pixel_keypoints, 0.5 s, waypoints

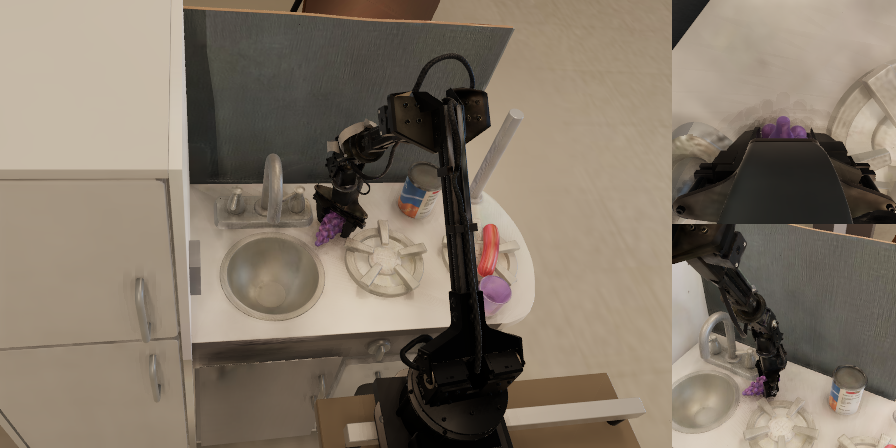R 0 -2 963, -13 63 76, 81 51 -28, 38. Camera 763, 17 -61 -78

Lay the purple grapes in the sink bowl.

R512405475495479472505488483
